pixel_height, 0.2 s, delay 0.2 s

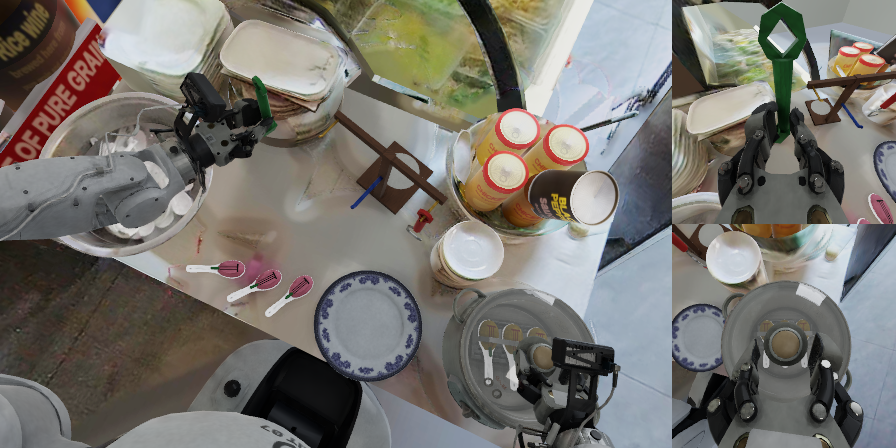R 333 704 -28, 12 70 70, 99 0 -16, 71. L -125 644 371, 78 17 61, 62 0 -79, 15. Camera 891, 0 96 27, 100 0 0

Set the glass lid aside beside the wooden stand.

R544359187500501500446 L263117247500500500485
